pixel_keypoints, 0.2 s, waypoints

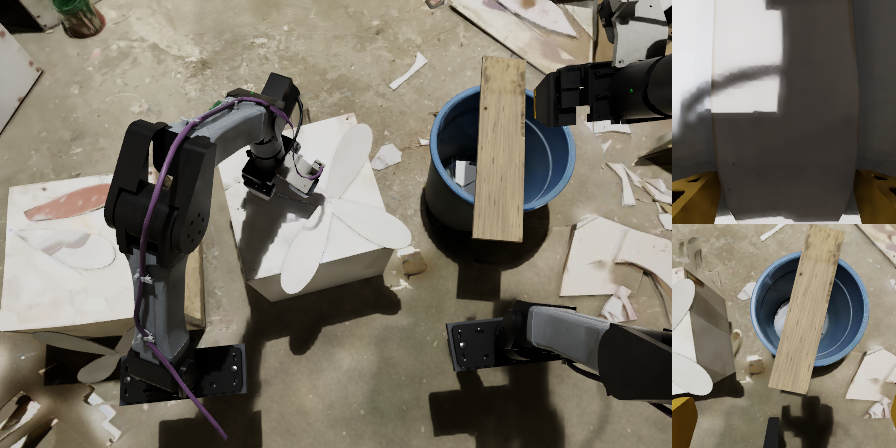R 311 -157 551, -5 -19 98, 99 -11 3, 93. L -121 -100 905, 1 29 96, -47 85 -25, 66. Camera 1169, -1 -29 -96

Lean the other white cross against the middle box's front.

R822296500 L429374458428443463448395463
